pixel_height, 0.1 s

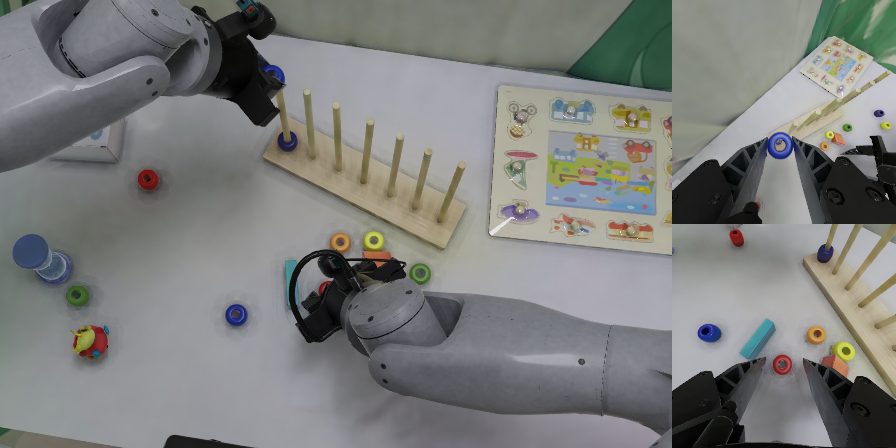R -7 1046 227, -29 87 41, 82 0 57, 43. L -74 840 412, 41 86 30, 58 0 -82, 28. Camera 1092, 0 96 28, 100 0 0

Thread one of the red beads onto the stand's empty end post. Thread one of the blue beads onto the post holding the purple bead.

R330286043500500500501 L271075252500499500472
